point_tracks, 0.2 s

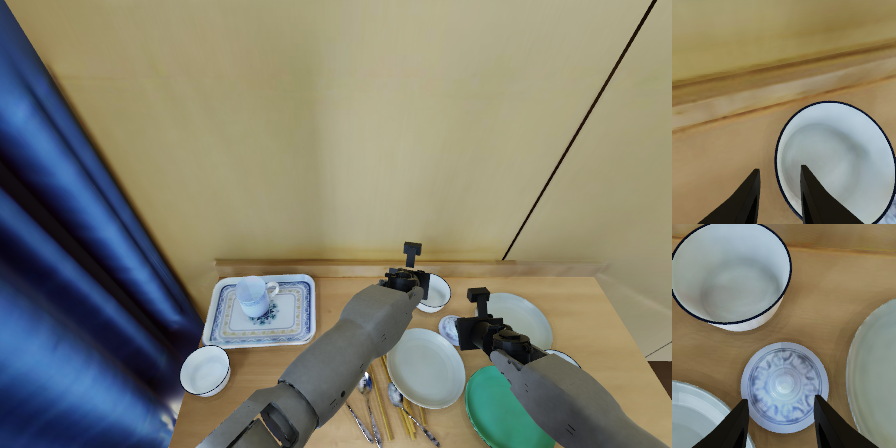R 327 252 841, -5 3 100, 100 -7 5, 39. L 210 155 917, 33 6 94, 94 11 -33, 25. Base. Camera 878, -1 -69 -73
0: (489.1, 338.7, 0.721)
1: (453.7, 324.6, 0.840)
2: (476.5, 322.6, 0.843)
10: (406.4, 285.2, 0.804)
11: (420.3, 281.6, 0.910)
12: (403.7, 278.8, 0.925)
base: (0.000, 0.000, 0.000)

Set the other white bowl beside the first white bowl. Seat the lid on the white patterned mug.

0: (489.0, 338.6, 0.721)
1: (453.3, 324.5, 0.840)
2: (476.5, 322.5, 0.843)
10: (407.4, 284.4, 0.805)
11: (421.6, 280.9, 0.910)
12: (404.5, 278.1, 0.926)
